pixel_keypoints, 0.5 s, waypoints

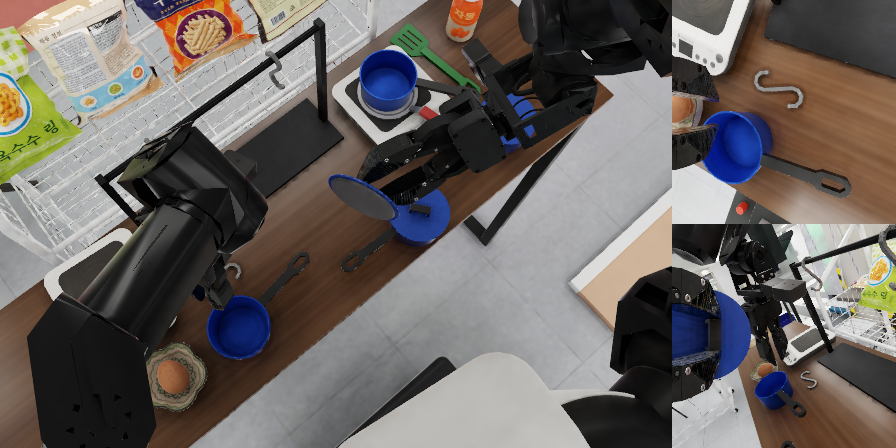R 41 -42 803, -84 46 27, 51 51 69, 32. L -185 110 946, -2 52 86, 88 42 -23, 23. Camera 1040, 0 -32 -95

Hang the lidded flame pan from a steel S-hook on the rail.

R620377501530442515538456488 L367579548389640544368623542
